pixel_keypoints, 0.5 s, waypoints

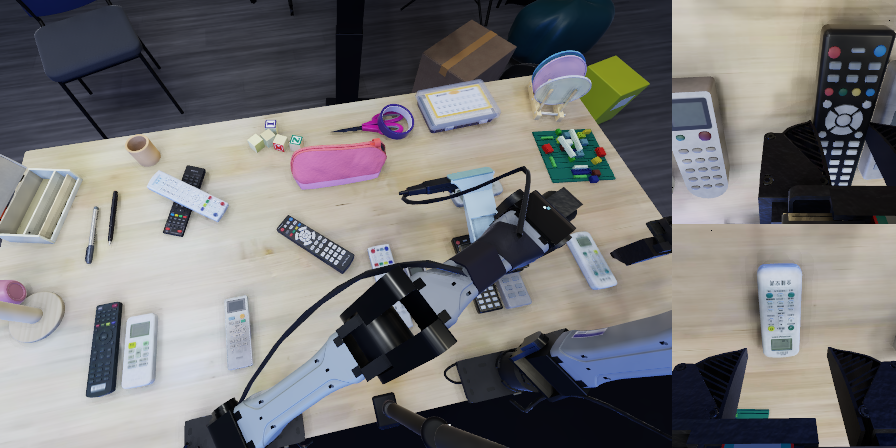R 555 56 577, -8 42 90, -98 15 -15, 74. L 293 97 654, 11 39 91, 98 -22 -3, 48. Camera 661, 0 -41 -91

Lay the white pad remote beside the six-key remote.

R866506500820539501777552499 L658543500645567501631572499
